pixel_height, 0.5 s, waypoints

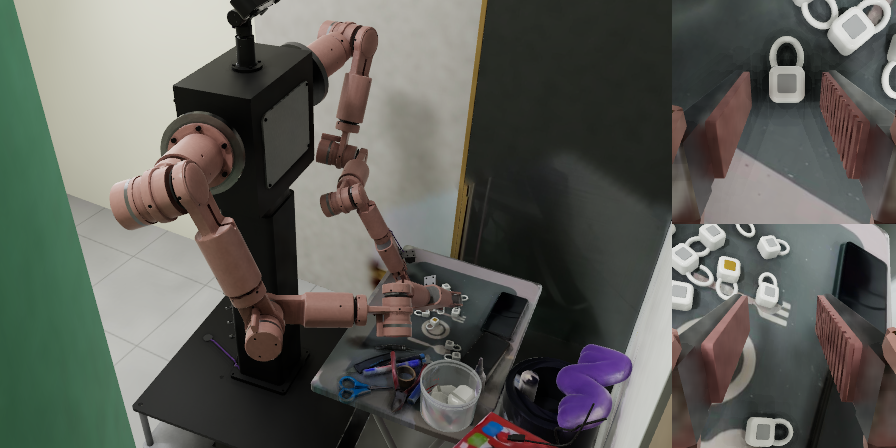R 267 1038 1175, 45 65 61, 89 -41 -23, 35. L 194 1101 1301, 42 91 3, 7 0 -100, 37. Base. Camera 1124, 0 57 82, 100 0 0

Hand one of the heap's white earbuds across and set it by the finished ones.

R448304086500500500501 L411291021501500500476 B500500500
